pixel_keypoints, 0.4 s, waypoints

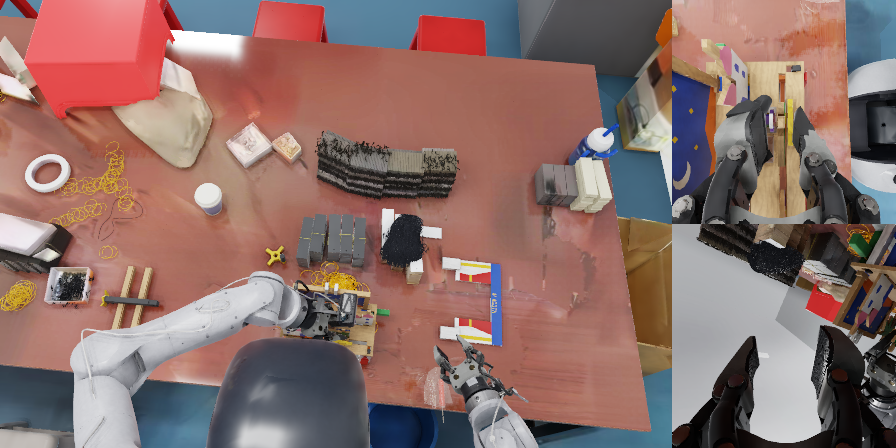R 257 272 1185, -27 -60 76, -81 57 16, 46. L 15 254 1234, 68 40 62, -12 89 -44, 16. Camera 1396, 1 -44 -90

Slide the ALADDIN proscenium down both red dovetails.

R643704528624648547606686539 L434631465476662462477634466
